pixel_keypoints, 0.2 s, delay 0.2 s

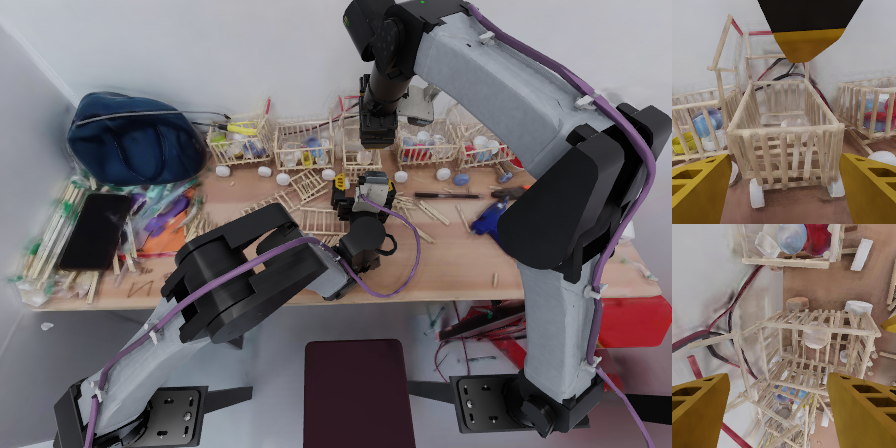R 72 -201 556, -4 6 100, 2 100 -5, 65. L 54 -94 597, 1 -90 43, 100 4 7, 72. Camera 540, 3 -47 -88

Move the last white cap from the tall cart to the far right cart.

R545317514533340517536404498 L528504492548425481508424491
